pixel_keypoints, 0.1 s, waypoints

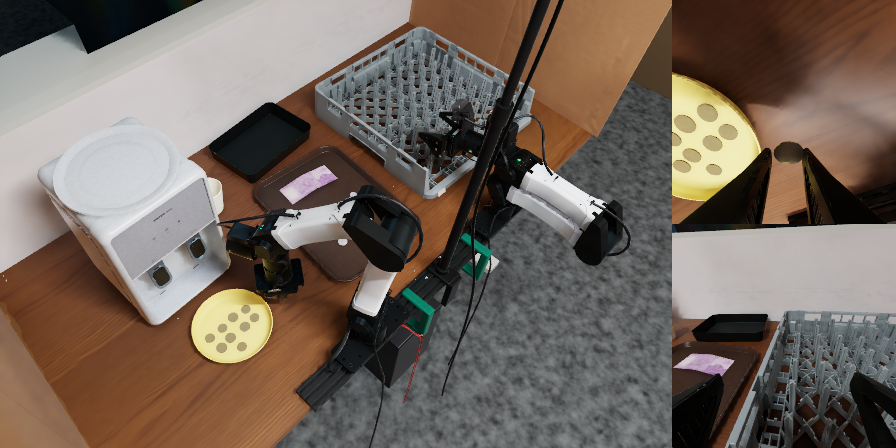R 253 -254 1371, -78 -46 44, 63 -61 48, 93. L -124 158 1210, -1 57 82, 98 -13 11, 23. Camera 1134, 1 -60 -80

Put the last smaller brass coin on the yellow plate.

R637381500585372500608338500 L433579491446618490430619493
